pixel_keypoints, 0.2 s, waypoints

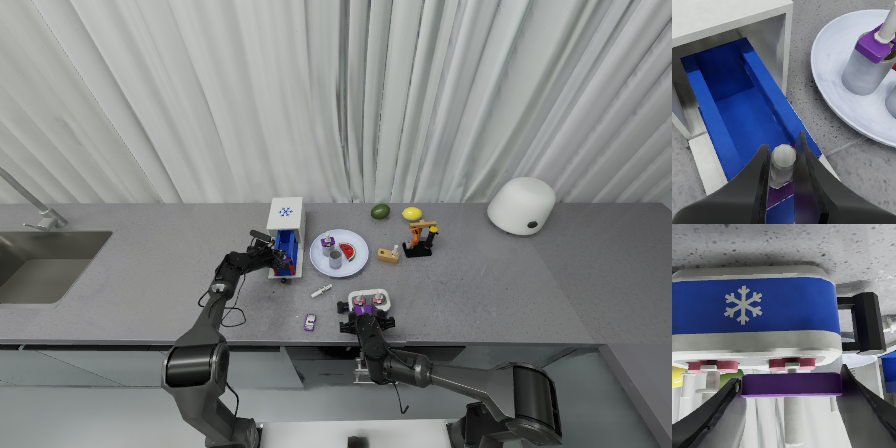R 79 253 762, -7 -18 98, -100 8 -5, 49. L -189 102 884, 37 -6 93, 88 35 -33, 13. Camera 822, -2 -68 -73

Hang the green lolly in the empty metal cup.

R536667500532629499522631502 L418557461445550468440546464
